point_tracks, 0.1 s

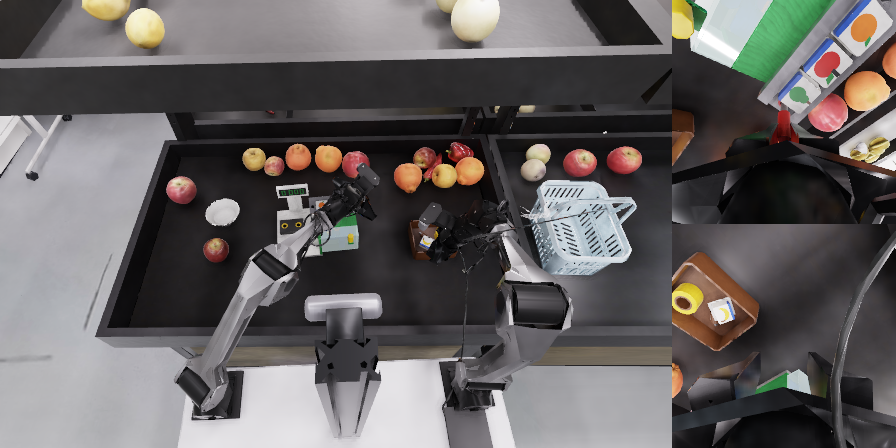R 261 62 999, -24 35 90, -60 68 -43, 43. L 65 -76 1129, 18 -8 98, -70 -71 7, 12. Camera 1084, -2 -54 -84
0: (460.7, 232.4, 0.890)
1: (441.7, 239.3, 1.012)
2: (429.9, 256.3, 0.985)
10: (352.7, 198.7, 1.011)
11: (354.3, 194.4, 1.130)
12: (361.9, 202.2, 1.128)

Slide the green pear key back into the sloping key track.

0: (460.7, 232.3, 0.890)
1: (441.8, 239.1, 1.012)
2: (429.9, 256.3, 0.985)
10: (353.4, 197.9, 1.012)
11: (356.5, 195.1, 1.130)
12: (361.2, 199.9, 1.129)
